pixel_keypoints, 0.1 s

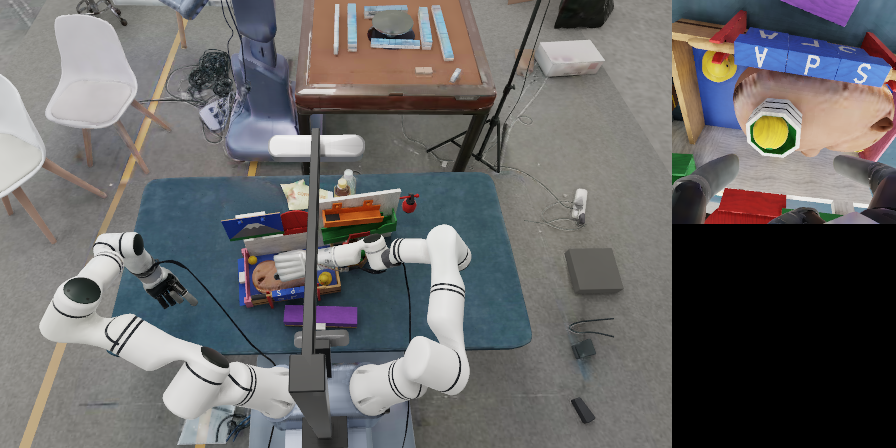R -130 136 1215, -7 17 98, -95 29 -12, 67, tips -1 84 137, -12 142 153, -15 79 83, -30 81 74, -49 81 77. L -407 223 1123, 83 47 30, -41 16 90, 52, tips 7 86 131, 26 131 147, 27 71 84, 38 80 72, 51 86 60. Camera 1290, 0 -52 -85

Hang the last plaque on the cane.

R460556503474557503445569501t500501500i500499500r500500500l500500500 L317590500357616503359617496t500500500i500499500m500500500r500500500
